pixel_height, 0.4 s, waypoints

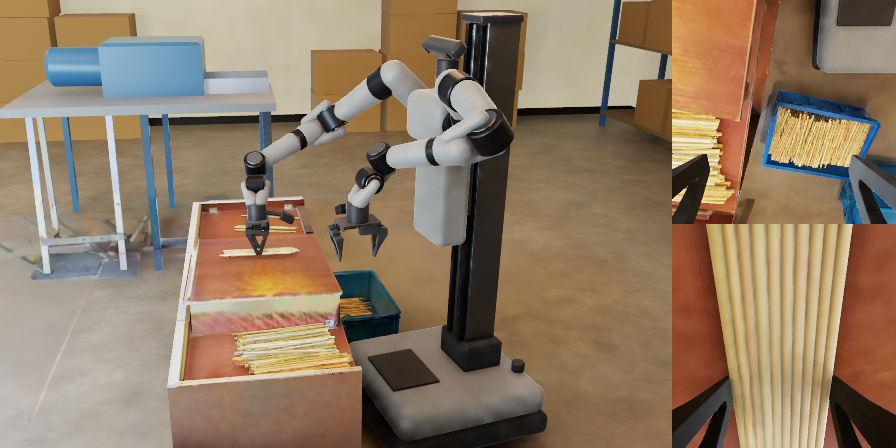R -227 795 1963, 4 99 -14, 5 -14 -99, 59. L 52 679 1640, -1 100 1, 94 0 33, 89. Camera 857, 0 34 94, 100 0 0

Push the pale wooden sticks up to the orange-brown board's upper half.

R260245092501501502494 L358255176
